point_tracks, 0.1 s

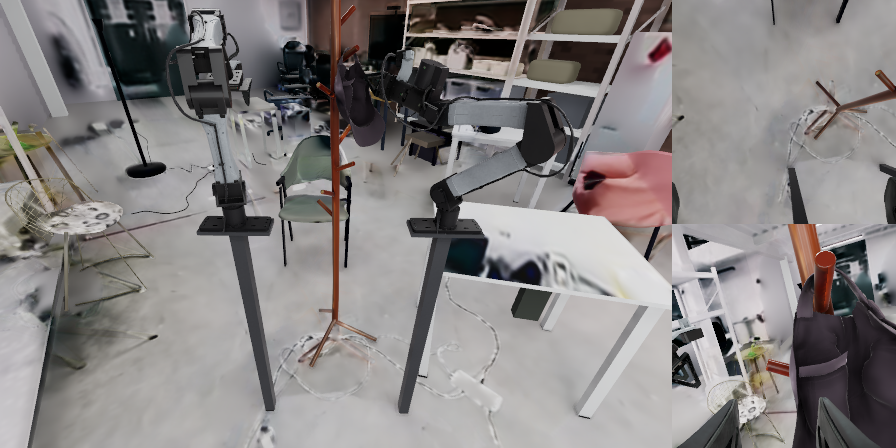R 106 -427 930, -70 -56 44, 63 -19 75, 39. L -336 -397 1024, 0 51 86, 100 3 -1, 98. Camera 1518, 1 -85 -53
0: (404.5, 94.4, 0.876)
1: (366.5, 77.2, 0.908)
2: (377.6, 80.2, 0.952)
10: (220.5, 66.4, 0.921)
11: (250.3, 101.5, 1.023)
12: (214.0, 100.8, 1.025)

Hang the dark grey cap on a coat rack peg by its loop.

0: (403.5, 99.3, 0.885)
1: (365.5, 83.6, 0.919)
2: (376.8, 86.5, 0.964)
10: (220.5, 66.4, 0.921)
11: (250.3, 101.5, 1.023)
12: (214.0, 100.7, 1.025)
